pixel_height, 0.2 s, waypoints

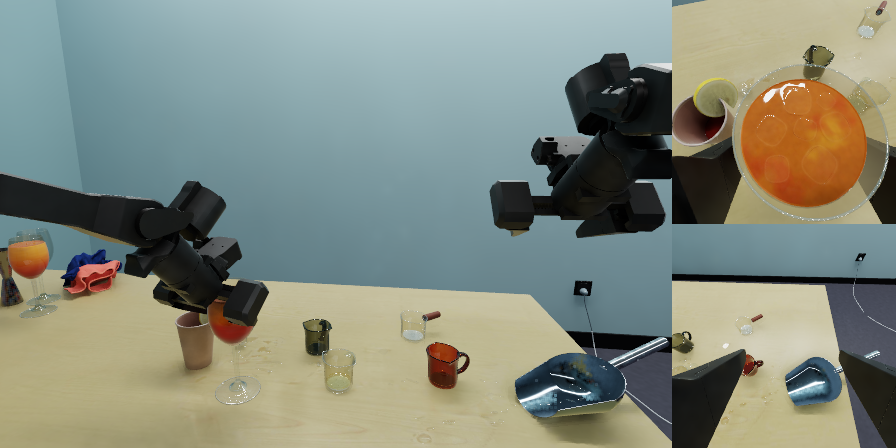R 301 115 501, 9 64 76, 99 0 -11, 85. L -173 270 556, 28 77 57, 90 0 -44, 73. Camera 413, 0 20 98, 100 0 0

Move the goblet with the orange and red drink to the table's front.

R548231298 L231314145500500500459
